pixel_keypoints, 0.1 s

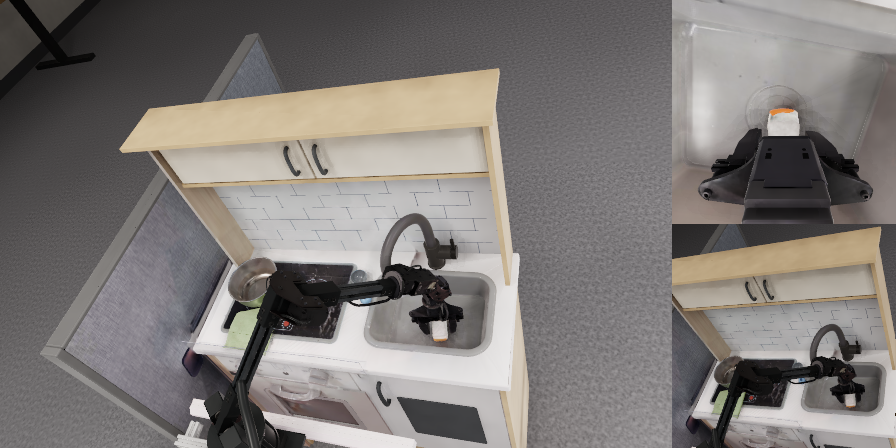R 205 203 1038, 29 64 71, 95 -12 -28, 40. Camera 952, -31 -64 -70

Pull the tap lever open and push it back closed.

R591595486587645487616642489
